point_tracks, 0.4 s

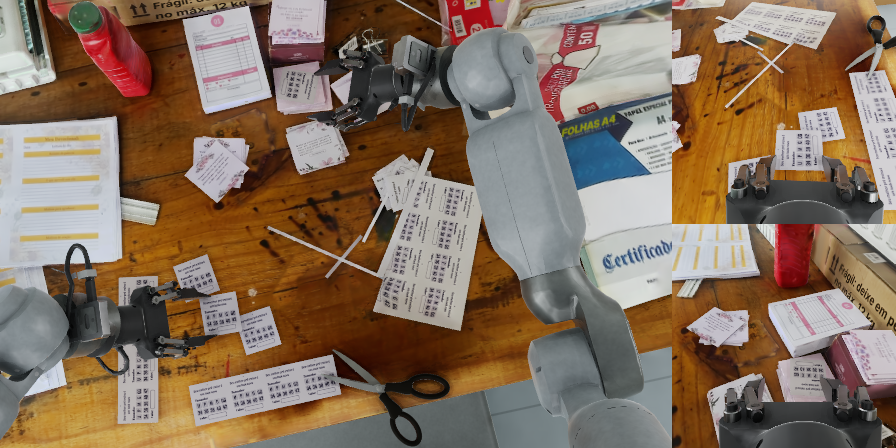R -28 -184 1222, -71 1 71, 14 -98 15, 65. L -177 127 1170, 62 1 78, 19 97 -16, 54. Camera 1200, 0 -23 -97
0: (378.4, 85.0, 1.137)
1: (312.1, 123.8, 1.216)
2: (320.6, 67.1, 1.228)
10: (136.4, 323.9, 1.076)
11: (211.4, 343.3, 1.164)
12: (202.6, 290.0, 1.176)

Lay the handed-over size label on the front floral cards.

0: (408.8, 160.4, 1.097)
1: (340.4, 194.5, 1.182)
2: (343.7, 126.2, 1.180)
10: (187.9, 273.2, 1.057)
11: (258.3, 286.5, 1.151)
12: (253.0, 236.9, 1.149)
